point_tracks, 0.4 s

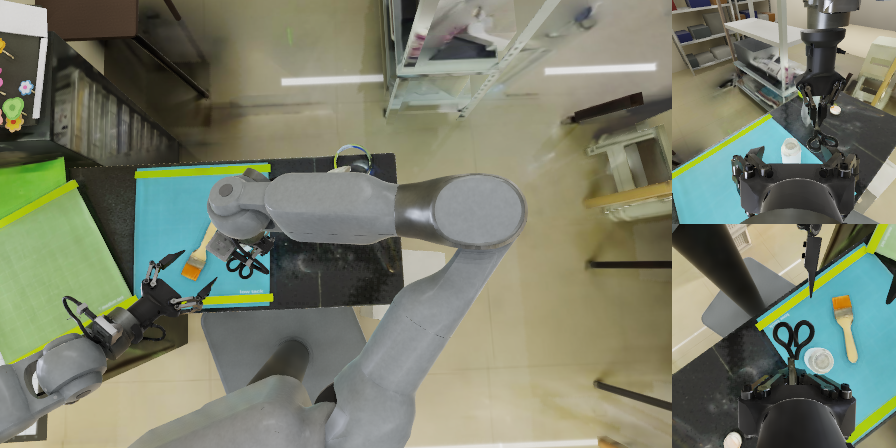R -176 52 952, -8 27 96, -84 -54 8, 11. L -284 86 890, 49 -54 68, 78 62 -7, 89. Camera 1088, 0 -13 -99
0: (250.7, 234.2, 0.837)
1: (262.3, 251.1, 0.951)
2: (250.8, 243.6, 0.953)
10: (153.8, 304.0, 0.808)
11: (219.2, 282.3, 0.886)
12: (179.4, 249.0, 0.894)

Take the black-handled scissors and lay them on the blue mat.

0: (236.9, 224.5, 0.830)
1: (247.0, 241.3, 0.944)
2: (239.9, 235.8, 0.946)
